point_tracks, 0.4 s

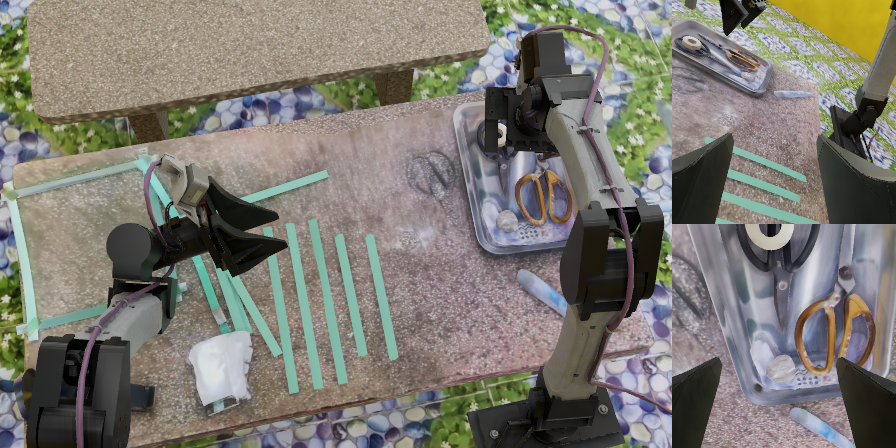R 299 -122 1238, 1 4 100, 100 3 -1, 87. L -90 6 1070, 94 -33 2, 23 62 -75, 62. Camera 1212, 0 -40 -92
0: (536.8, 138.1, 1.118)
1: (485.6, 148.5, 1.238)
2: (550.6, 150.6, 1.237)
10: (192.6, 256.4, 1.068)
11: (277.7, 246.5, 1.039)
12: (267.8, 210.7, 1.101)

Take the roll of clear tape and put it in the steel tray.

done
